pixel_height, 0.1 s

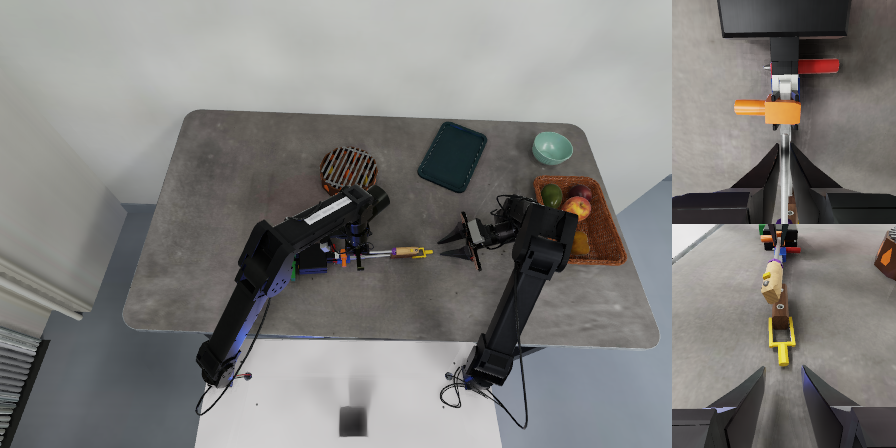R 321 953 460, -86 51 -7, -9 0 100, 30. L 75 926 435, 7 100 -2, -4 2 100, 7. Camera 979, 2 87 49, 100 -2 0

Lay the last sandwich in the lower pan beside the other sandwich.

R443248026500500500501 L357254041500500507493
